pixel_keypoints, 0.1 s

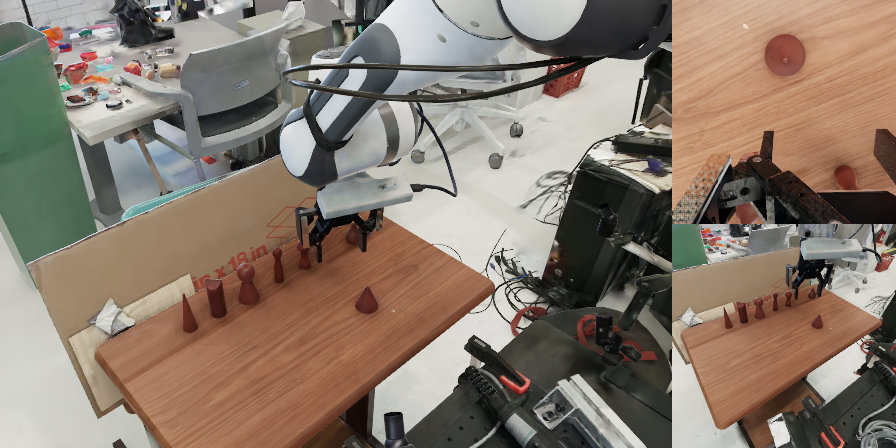R 7 48 985, 1 81 59, -94 22 -28, 75. Camera 713, 0 -80 -60

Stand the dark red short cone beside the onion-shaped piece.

R518470487540543497494575481
